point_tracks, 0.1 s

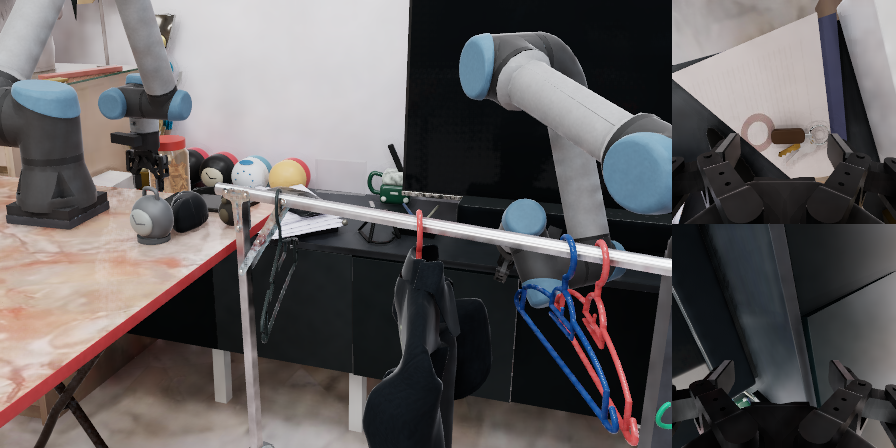R 374 65 1708, 11 26 96, -39 90 -20, 84. L -508 -101 2142, 0 95 31, -83 -18 53, 76. Camera 1213, 0 -95 -32
0: (514.8, 240.6, 1.593)
1: (517.2, 232.4, 1.719)
2: (500.3, 276.0, 1.698)
10: (145.6, 143.5, 2.104)
11: (136.5, 184.2, 2.168)
12: (161.3, 189.7, 2.116)

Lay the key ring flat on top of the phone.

0: (514.8, 240.6, 1.593)
1: (517.2, 232.3, 1.719)
2: (500.3, 276.0, 1.698)
10: (145.5, 141.8, 2.106)
11: (136.1, 182.7, 2.168)
12: (161.7, 187.8, 2.119)
